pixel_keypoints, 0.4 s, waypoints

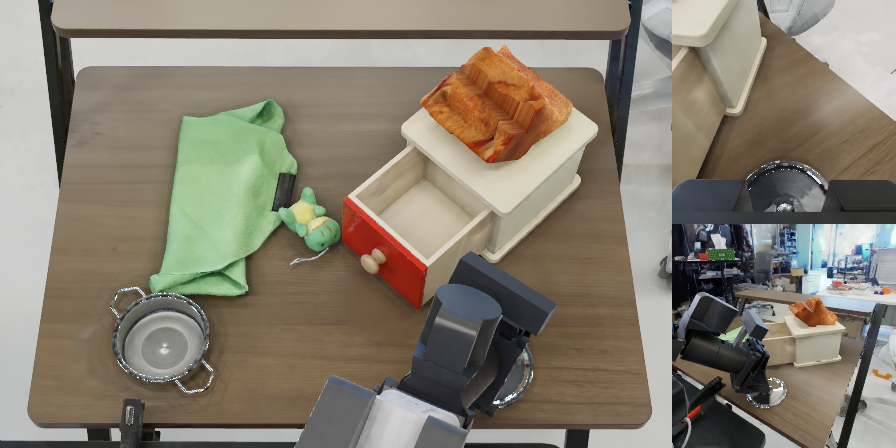R 150 139 1121, 46 -25 85, 81 51 -29, 14. Camera 1056, 0 -50 -87

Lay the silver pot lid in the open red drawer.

R602746441642668445659685448
